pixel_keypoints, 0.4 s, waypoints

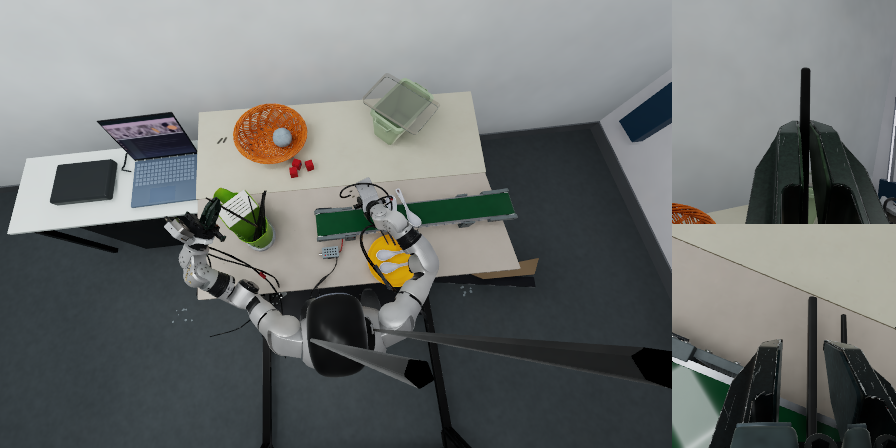R 90 -94 938, -25 -42 87, 89 -45 4, 21. L -294 -53 668, 48 -83 -26, 75 55 -36, 5. Camera 987, -1 -30 -95

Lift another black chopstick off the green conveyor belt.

R541475506523462509536453509 L357531497377474500372468496
